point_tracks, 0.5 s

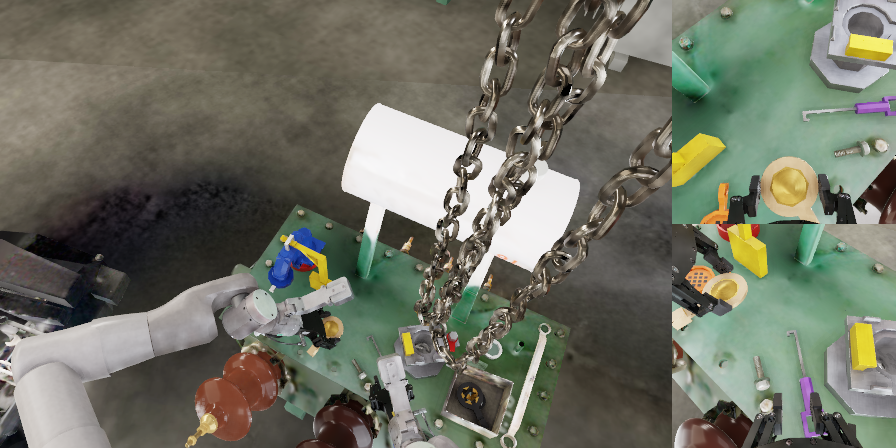R 103 328 1001, -15 -28 95, 97 -25 7, 26. L -16 227 1054, 54 26 80, 34 80 -49, 56. Camera 1107, 0 -52 -86
0: (401.1, 419.6, 0.887)
1: (374.7, 384.1, 0.999)
2: (395.9, 378.1, 1.002)
10: (295.3, 322.3, 0.958)
11: (334.5, 343.3, 1.035)
12: (323.0, 312.0, 1.072)

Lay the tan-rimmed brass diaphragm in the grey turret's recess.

0: (360.1, 414.1, 0.872)
1: (343.3, 371.6, 0.983)
2: (365.6, 367.7, 0.982)
10: (294.7, 322.2, 0.959)
11: (333.4, 332.0, 1.045)
12: (322.8, 322.3, 1.066)
